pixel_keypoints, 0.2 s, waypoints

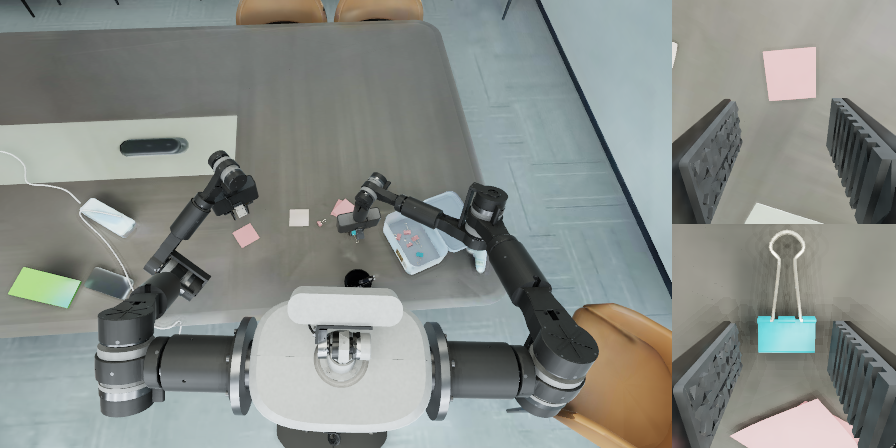R 71 23 1476, -5 34 94, -97 20 -12, 39. L -313 -37 1311, -2 46 89, -87 44 -24, 40. Camera 1345, 2 -46 -89

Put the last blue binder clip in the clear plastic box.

R522492505522509503516511506 L397454500397488501411478499
